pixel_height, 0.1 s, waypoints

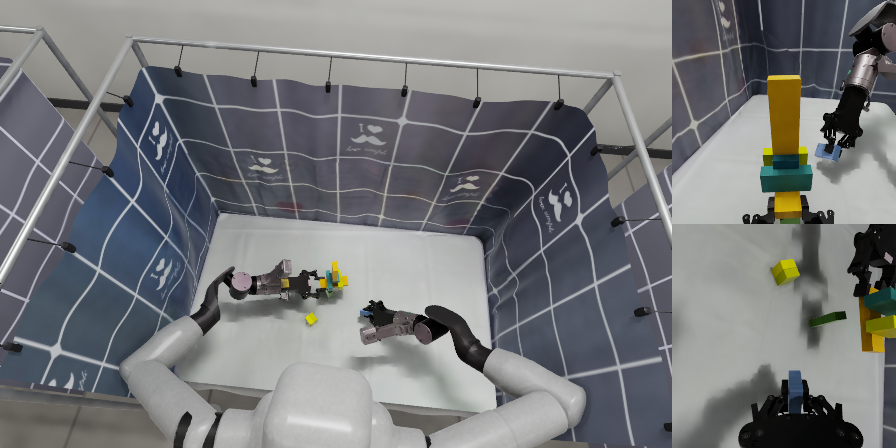R 122 1203 321, -60 71 36, -16 -55 82, 14. L -30 1163 402, 93 34 14, 15 0 -99, 30. Camera 1272, 1 88 47, 100 -2 0

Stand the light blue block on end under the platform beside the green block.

R363310066497526526486 L321284109500500501470
